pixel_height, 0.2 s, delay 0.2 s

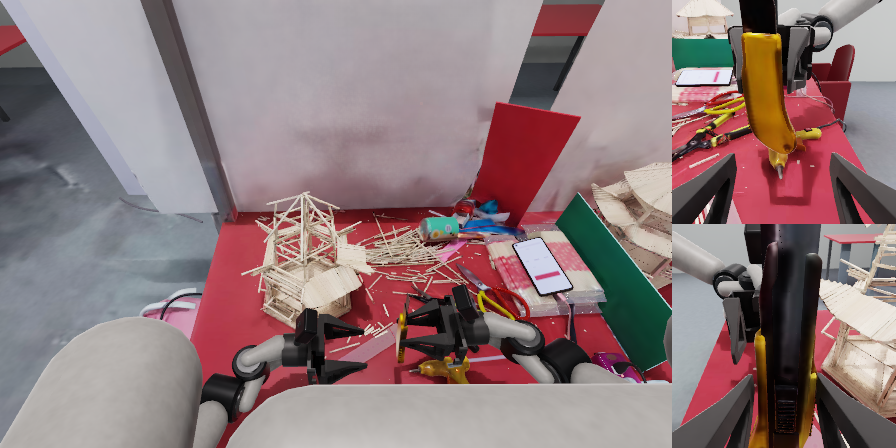R 122 552 270, -99 11 0, 0 0 100, 38. L 42 583 253, 100 1 2, 2 -1 -100, 59. Base. Camera 720, 0 72 70, 100 0 0

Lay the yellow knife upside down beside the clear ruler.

R403336171501499507462 L360348135501500499501 B500500500
